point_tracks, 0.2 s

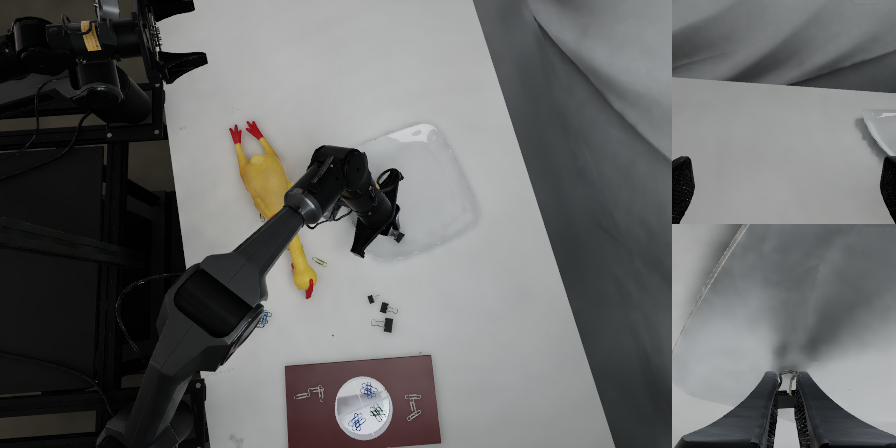R 103 10 735, 45 42 79, 46 -87 20, 10. L -233 -312 633, 95 -22 23, 27 94 -23, 100. Camera 757, 0 -19 -98
0: (365.8, 199.8, 0.641)
1: (387.5, 236.3, 0.732)
2: (394.2, 222.7, 0.738)
10: (112.4, 39.3, 0.606)
11: (199.2, 62.4, 0.619)
12: (185.7, 1.7, 0.647)

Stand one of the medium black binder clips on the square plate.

0: (367.1, 198.2, 0.632)
1: (390.7, 232.6, 0.725)
2: (395.4, 223.3, 0.728)
10: (112.4, 39.3, 0.606)
11: (199.2, 62.3, 0.619)
12: (185.7, 1.7, 0.647)
